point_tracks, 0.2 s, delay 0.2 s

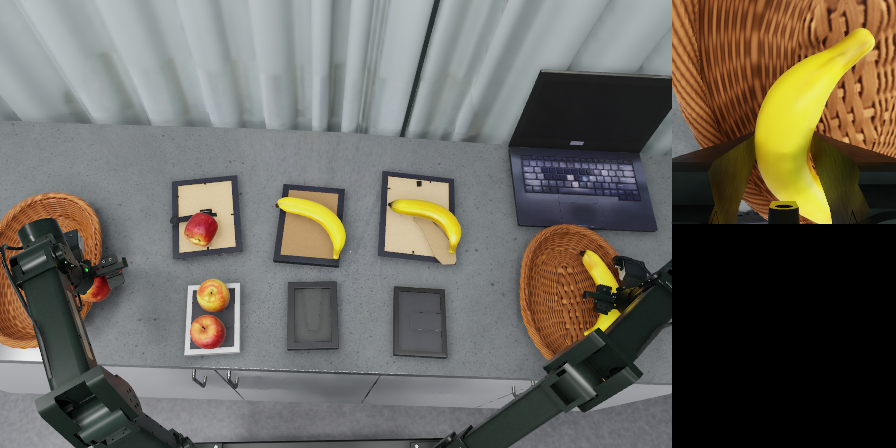R 600 184 1130, 6 24 97, -96 -25 13, 40. L -479 124 1024, -12 25 96, -92 34 -20, 65. Camera 1135, 4 -43 -90
0: (637.8, 303.0, 1.014)
1: (624.5, 312.0, 1.126)
2: (596.2, 304.6, 1.134)
10: (71.4, 277.5, 0.909)
11: (72.3, 294.2, 1.016)
12: (115.8, 278.6, 1.032)

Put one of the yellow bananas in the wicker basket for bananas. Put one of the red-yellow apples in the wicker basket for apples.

0: (632.5, 305.2, 1.035)
1: (617.1, 313.1, 1.147)
2: (596.4, 307.3, 1.154)
10: (30.6, 283.2, 0.962)
11: (38.4, 302.0, 1.066)
12: (68.2, 282.3, 1.086)
